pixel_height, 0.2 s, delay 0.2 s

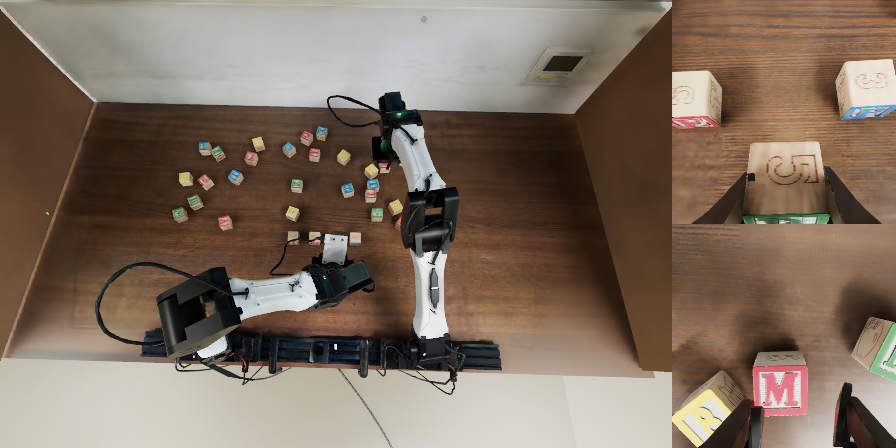R 152 867 542, 3 97 25, 100 -4 2, 39. L -6 876 245, 4 75 66, 100 0 -6, 30. Camera 933, 0 93 36, 100 0 0

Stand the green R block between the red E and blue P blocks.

R387154070498498504499 L334256053507496501489
